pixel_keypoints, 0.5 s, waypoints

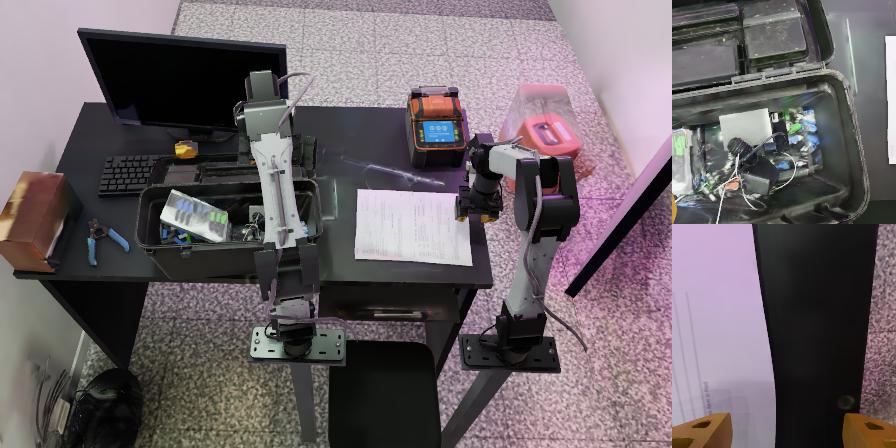R 344 -16 1373, -1 54 84, 100 6 -3, 44. L -113 -135 1101, 1 12 99, 100 6 -2, 94. Camera 1143, 0 -57 -82

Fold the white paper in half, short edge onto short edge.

R643461514619505511648506511 L437377500
